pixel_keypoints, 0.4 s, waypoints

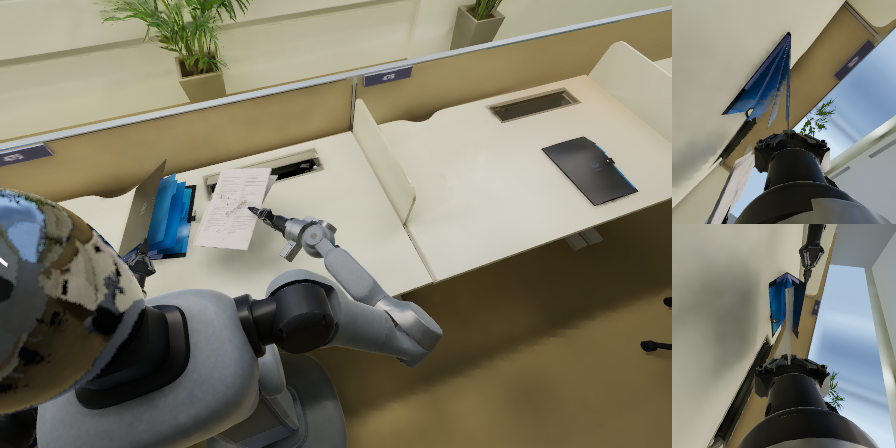R -283 -48 1068, -81 -35 48, -32 -43 -84, 5. L -616 52 1042, -12 -84 53, -64 -34 -69, 1. Camera 1066, 1 -53 -85

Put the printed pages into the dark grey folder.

R432481510408467505405463513 L303574496308523499312524492
